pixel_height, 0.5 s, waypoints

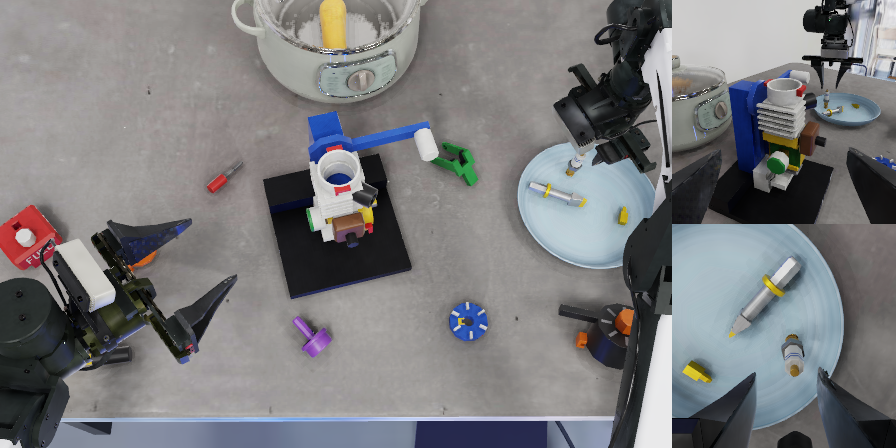R 344 796 469, 0 100 -3, -36 2 93, 36. L -138 657 260, 77 12 62, 63 -2 -78, 79. Camera 878, 0 91 41, 100 0 0

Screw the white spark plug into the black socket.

R582158053502499500499 L204255221500500500501
